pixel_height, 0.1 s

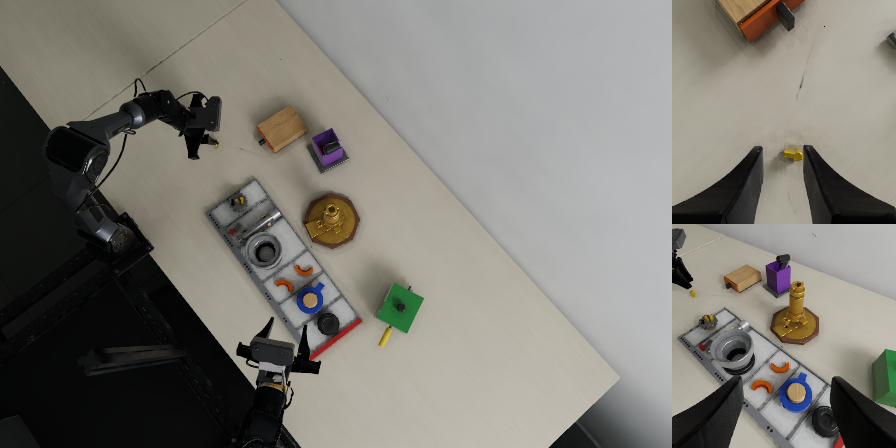R -95 1128 13, 18 57 80, 97 1 -22, 62. L -312 1333 503, 39 92 1, -3 3 -100, 29. Camera 1387, 0 98 20, 100 0 0

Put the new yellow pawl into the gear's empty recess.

R288329259500500500501 L210137055498505498501
